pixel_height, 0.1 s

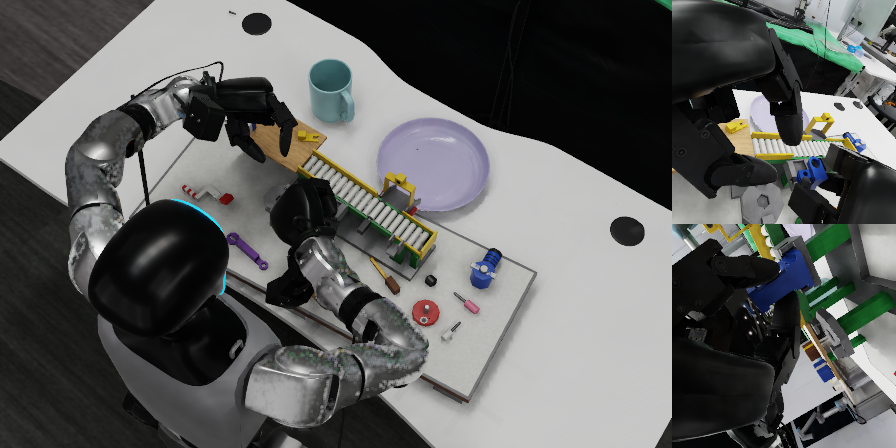R -22 1248 746, 45 69 57, -78 -1 62, 15, tips -9 74 129, -7 98 128, -48 45 62. L -92 1160 798, 35 79 -51, -94 31 -17, 25, tips 5 -73 130, 6 -102 130, -40 -46 63. Camera 1383, 0 86 50, 100 0 0

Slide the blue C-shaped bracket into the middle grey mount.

R324210135499501500485t500500500i500500500 L273154223500500500497t500500500i500500500
